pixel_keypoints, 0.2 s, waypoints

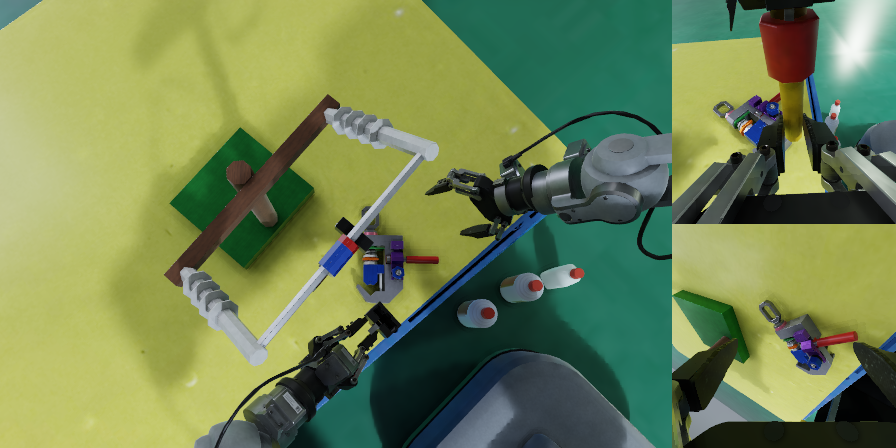R 184 -17 859, -59 18 79, 66 67 34, 100. L 61 159 809, 64 -47 60, 67 73 -14, 16. Camera 957, 0 -19 -98

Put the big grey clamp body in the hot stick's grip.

R651473492572462499621524501 L489718500542652502533639499
